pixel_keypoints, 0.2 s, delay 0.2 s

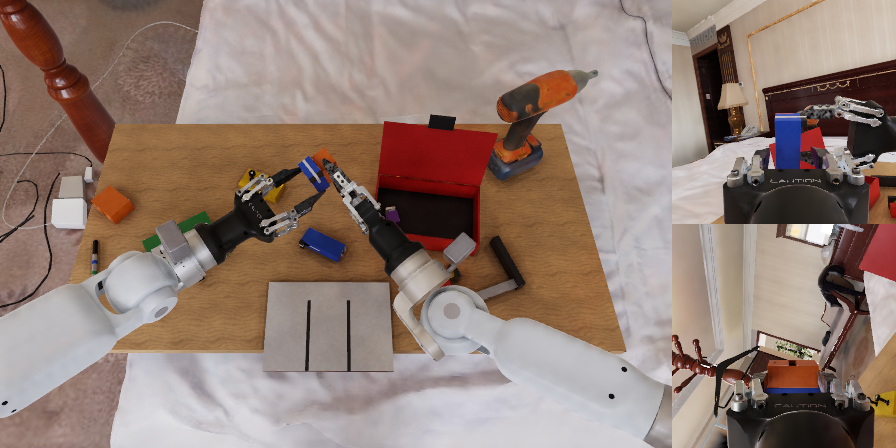R -9 -84 784, -60 -74 29, 17 24 96, 60. L -40 -67 787, 81 -53 26, 59 75 -30, 52. Camera 987, -1 -50 -87

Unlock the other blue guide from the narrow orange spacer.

R542505500491409508498431493 L412494502483447509469421496
